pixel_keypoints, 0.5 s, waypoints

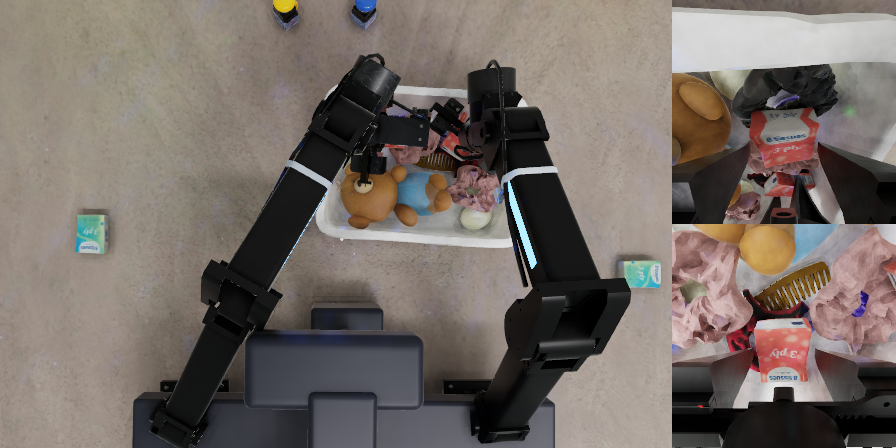R 233 -156 802, 6 -16 99, -79 -61 -5, 66. L 78 -160 775, 35 -11 93, 8 -99 -15, 64. Camera 853, 2 -2 -100

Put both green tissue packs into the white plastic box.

R687380382680416401641361403 L465361404494337425498417412
